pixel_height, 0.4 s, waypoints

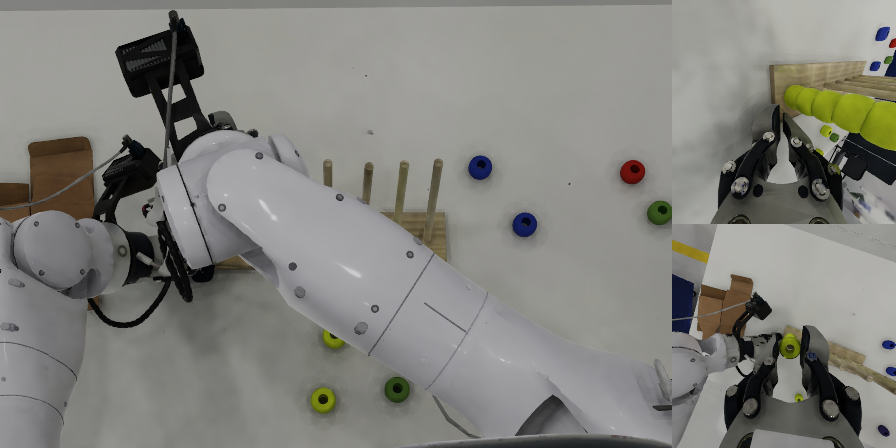R -127 819 383, -23 81 54, 93 0 38, 28. L -146 1034 344, 62 74 26, 77 -64 -1, 0. Camera 1052, 0 94 35, 100 0 0

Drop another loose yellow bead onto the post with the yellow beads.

R205148232500500500515 L211256018
